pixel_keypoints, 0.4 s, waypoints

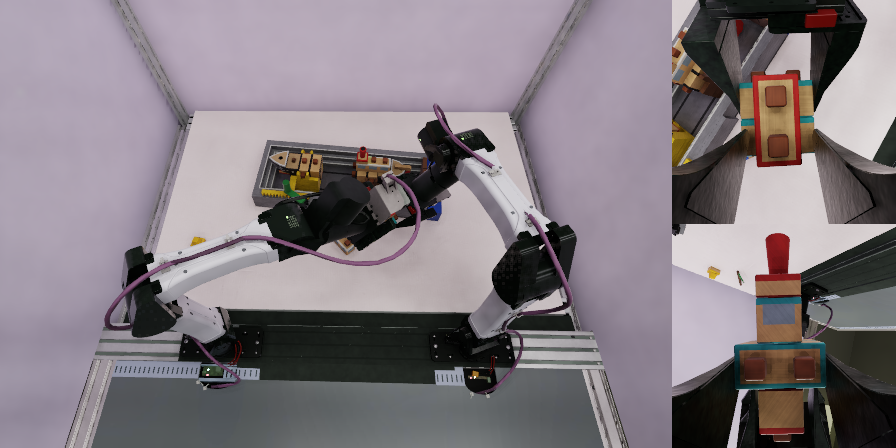R 110 -20 820, -57 48 67, 49 85 -19, 63. L 79 -10 782, 68 -19 71, 46 86 -21, 53. Camera 935, -2 -48 -88

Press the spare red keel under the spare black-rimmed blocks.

R587443509547474513557497522 L499510500546517499528471501
